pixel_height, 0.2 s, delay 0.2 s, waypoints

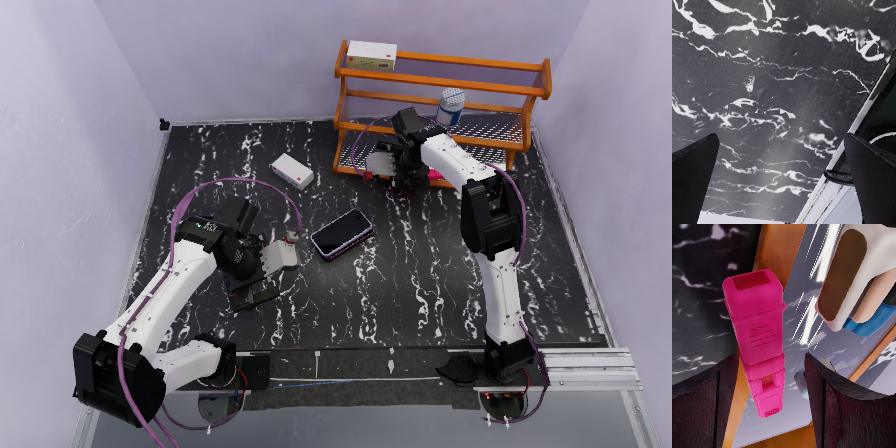R 183 897 681, -6 93 36, -9 -36 93, 48. L -224 830 331, 24 97 6, 27 -1 -96, 91. Camera 940, -3 86 51, 100 4 0

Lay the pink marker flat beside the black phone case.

R418177037497499496499 L249287110500501500501
